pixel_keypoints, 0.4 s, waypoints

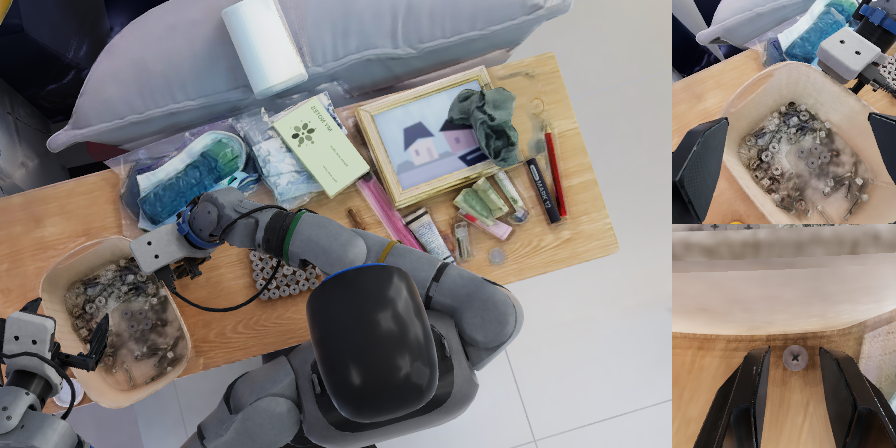R -242 62 1197, -56 47 69, -50 -85 17, 28. L -321 108 1010, 19 -67 72, 97 22 -5, 82. Camera 1205, 0 -19 -98

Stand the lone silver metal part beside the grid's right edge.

R370505501340583502325545501
